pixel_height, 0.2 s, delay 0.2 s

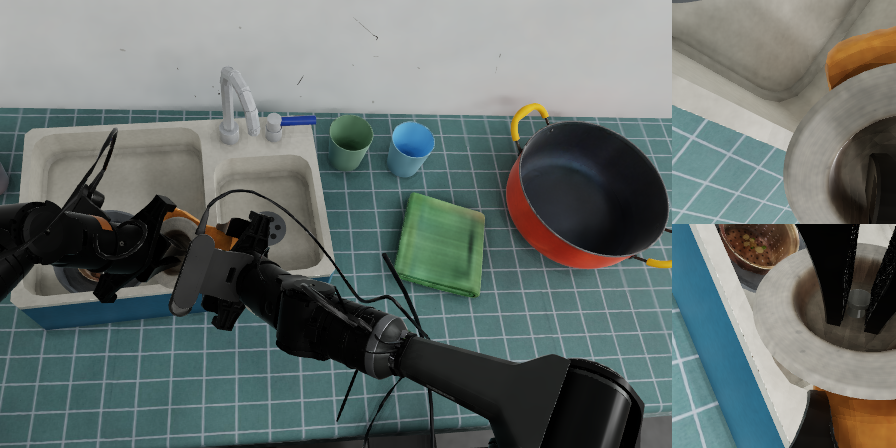R -64 679 279, -48 69 54, 27 -47 84, 65. L -121 685 282, 49 81 31, 50 -56 66, 10. Camera 866, 12 89 44, 99 -13 0

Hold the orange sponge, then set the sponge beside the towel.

R218257185499500500460 L182226199498502500490
